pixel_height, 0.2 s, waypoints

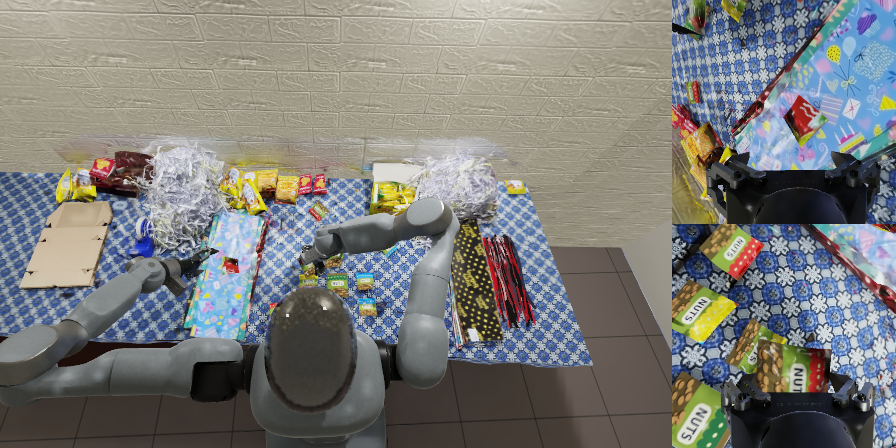R -94 1268 513, -29 95 11, -53 -25 81, 86. L -449 1179 492, 31 81 50, -63 57 -53, 101. Camera 1339, 1 88 48, 100 -1 0

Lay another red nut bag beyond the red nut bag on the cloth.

R300269070494508503498 L212261161500500500501
